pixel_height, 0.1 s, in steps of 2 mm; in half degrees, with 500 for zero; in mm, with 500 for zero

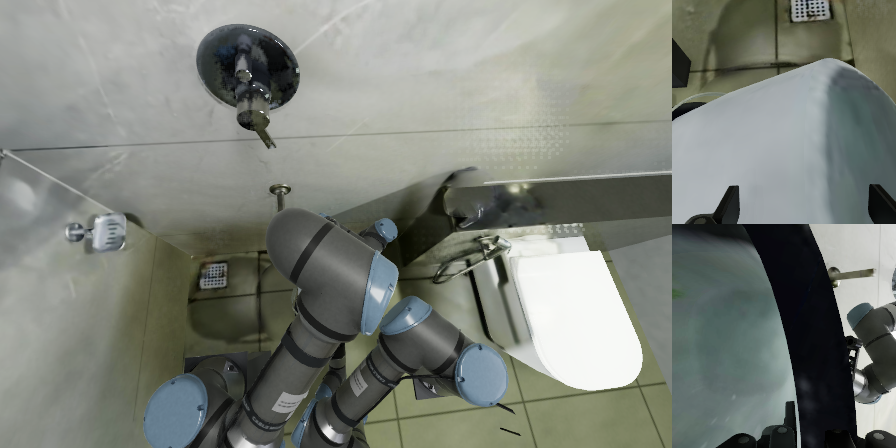R 69 1223 37, -7 -58 81, 6 -82 -57, 15. L 55 1075 254, -49 87 -10, -8 7 99, 87. Camera 1457, 6 94 35, 100 -6 0

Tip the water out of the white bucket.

R335319117500500500485 L333259189500500500501
